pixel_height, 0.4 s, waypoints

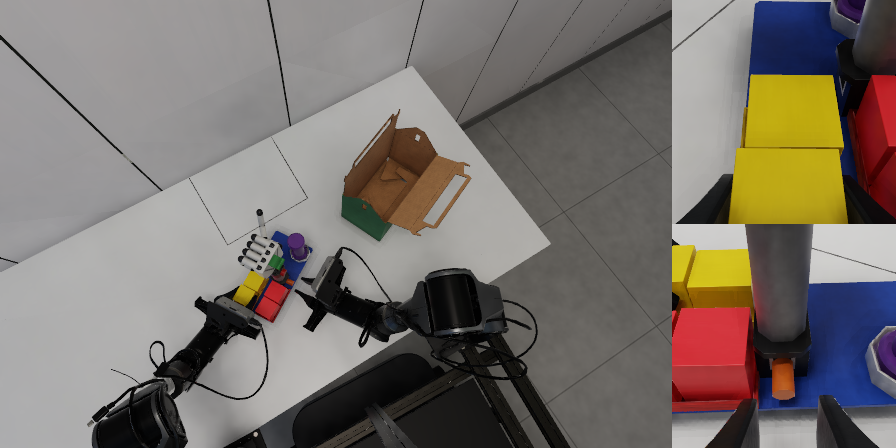R -80 970 164, -77 49 41, 47 0 89, 24. L -219 984 143, 39 53 75, 89 0 -46, 40. Camera 1038, 0 95 31, 100 0 0

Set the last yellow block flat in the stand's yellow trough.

R302287068500500500499 L245298051499499500460
